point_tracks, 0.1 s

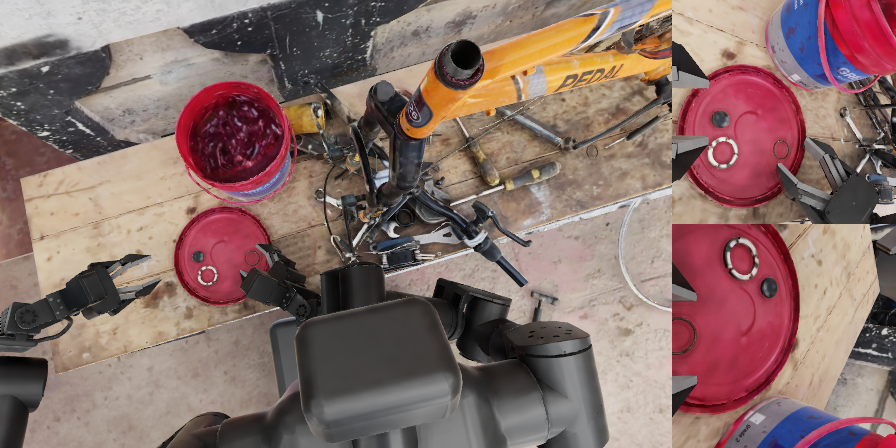R -168 78 935, -65 -41 65, 53 -85 -1, 56. L -352 89 843, 59 -29 75, 42 91 2, 37. Camera 969, 0 -17 -99
0: (288.5, 291.0, 0.858)
1: (245.3, 277.3, 0.935)
2: (264.5, 246.3, 0.935)
10: (81.7, 298.1, 0.753)
11: (153.7, 285.5, 0.843)
12: (140.6, 257.7, 0.842)

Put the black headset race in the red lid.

0: (288.8, 291.6, 0.857)
1: (245.3, 278.2, 0.934)
2: (264.3, 246.9, 0.934)
10: (81.7, 298.1, 0.753)
11: (153.9, 285.8, 0.843)
12: (140.4, 257.3, 0.842)
